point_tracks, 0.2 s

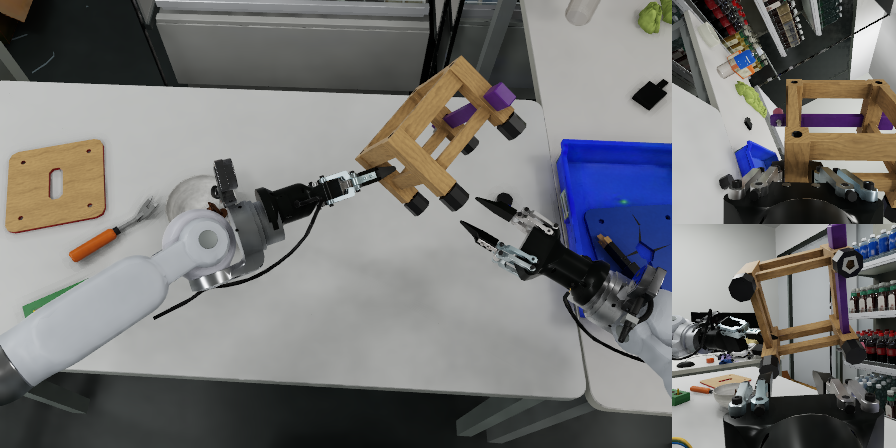R 201 -15 794, -83 -53 20, 56 -73 38, 46. L 73 -76 797, 92 -33 23, 24 -4 -97, 24. Camera 896, 0 -45 -89
0: (549.8, 258.1, 0.769)
1: (464.1, 230.2, 0.781)
2: (485.3, 197.1, 0.806)
10: (309.4, 197.5, 0.769)
11: (390.9, 169.5, 0.776)
12: (381.1, 173.4, 0.819)

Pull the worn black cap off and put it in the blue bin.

0: (573.0, 237.2, 0.741)
1: (484.0, 207.6, 0.752)
2: (505.9, 174.0, 0.777)
10: (309.4, 197.5, 0.769)
11: (388.1, 170.6, 0.788)
12: (383.7, 172.4, 0.807)
